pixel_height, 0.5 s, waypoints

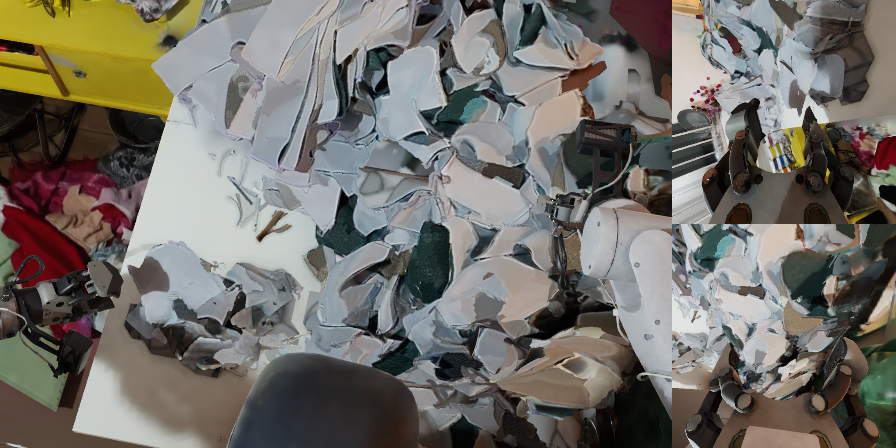R 338 1043 472, 7 81 58, 99 1 -13, 121. L -347 1241 418, 81 47 36, -36 87 -32, 54. Camera 1403, 0 92 39, 100 0 0

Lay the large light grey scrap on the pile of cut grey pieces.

L097285201501500501516
